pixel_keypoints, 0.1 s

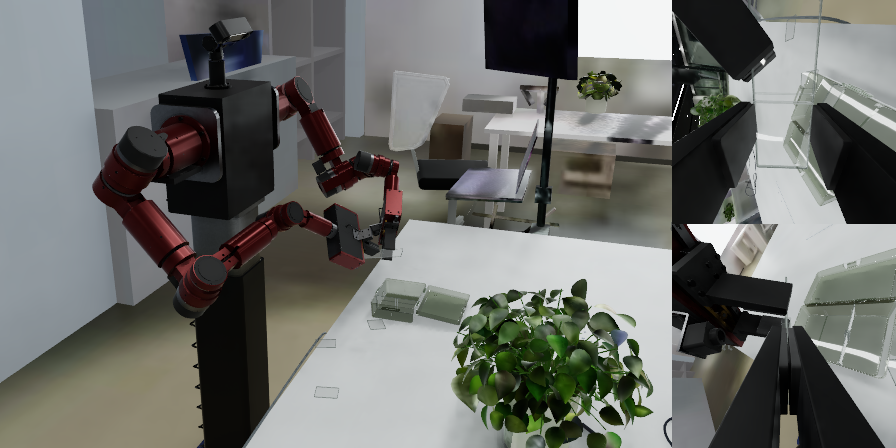R 94 66 1848, 71 33 62, 10 83 -55, 1. L 138 69 1881, -9 82 -57, -8 56 82, 39. Camera 866, 0 -94 -34

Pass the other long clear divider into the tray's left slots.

R503516500535535499536541501 L554484500550551504553527496
